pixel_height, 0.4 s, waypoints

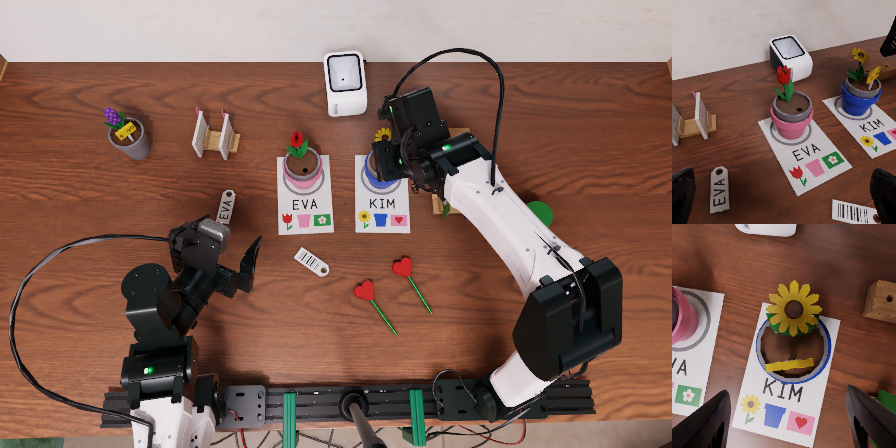R 127 752 396, -15 86 48, 97 3 25, 59. L -148 709 230, 38 34 86, 92 0 -40, 91. Camera 926, 3 94 33, 100 -3 0

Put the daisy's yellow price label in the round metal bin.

R394157160499503497501 L232233217499500500501
